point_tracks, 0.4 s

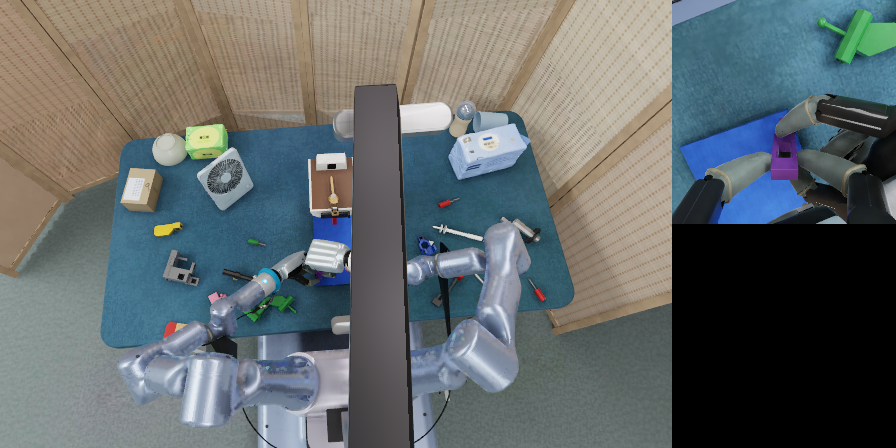R -46 138 1197, -10 49 86, -96 -28 5, 17, tips 3 78 130, 5 120 137, -7 87 84, -25 86 81, -44 91 80. L -46 153 1219, 83 47 28, 23 -77 60, 9, tips -1 76 133, 1 111 140, 11 83 87, 29 84 82, 48 90 80. Camera 1253, -1 -37 -93
0: (322.7, 254.8, 1.093)
1: (325.8, 275.1, 1.196)
2: (313.2, 271.4, 1.197)
3: (0.003, 0.078, 0.130)
4: (0.005, 0.120, 0.137)
5: (-0.007, 0.087, 0.084)
6: (-0.025, 0.086, 0.081)
7: (-0.044, 0.091, 0.080)
10: (283.5, 258.8, 1.185)
11: (321.3, 273.5, 1.227)
12: (318.7, 282.1, 1.210)
13: (-0.001, 0.076, 0.133)
14: (0.001, 0.111, 0.140)
15: (0.011, 0.083, 0.087)
16: (0.029, 0.084, 0.082)
17: (0.048, 0.090, 0.080)

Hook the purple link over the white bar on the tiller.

0: (322.7, 254.9, 1.093)
1: (323.0, 274.3, 1.196)
2: (316.1, 272.3, 1.197)
10: (283.5, 259.0, 1.185)
11: (321.9, 271.5, 1.232)
12: (318.1, 284.4, 1.206)
